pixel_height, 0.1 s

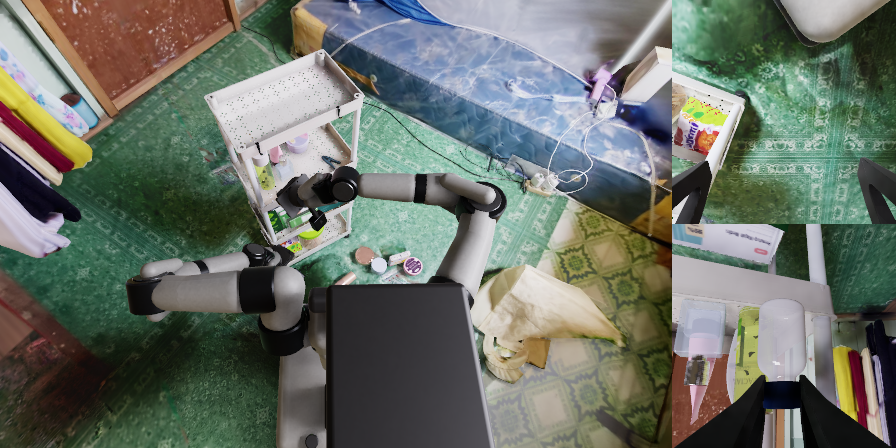R -142 839 521, -55 70 46, -64 1 -77, 20. L -197 1136 406, -3 100 1, -55 -1 -83, 89. Camera 1494, 0 89 46, 100 0 0

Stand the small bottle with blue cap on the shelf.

R282193653498499500480 L276272358
